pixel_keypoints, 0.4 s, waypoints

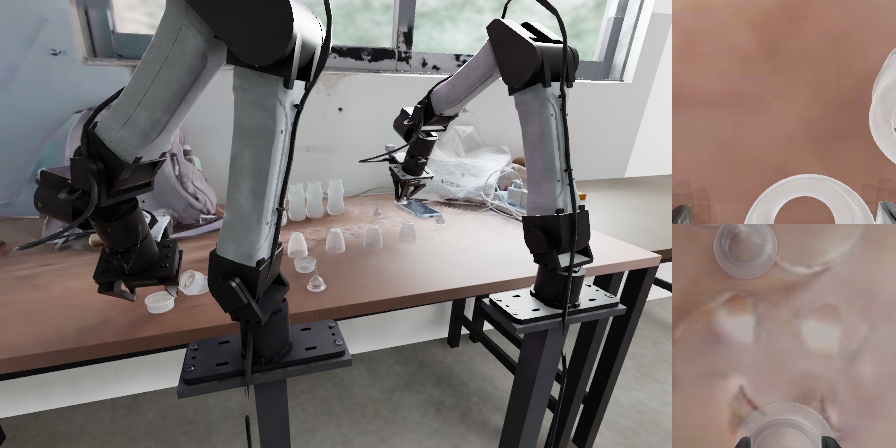R 180 -74 913, -16 72 67, 91 -15 38, 22. L -301 111 550, -13 69 71, 97 -6 23, 60. Camera 324, 0 -94 -34

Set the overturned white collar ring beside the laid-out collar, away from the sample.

R576407347549474346558469357 L301538502351604500295614497
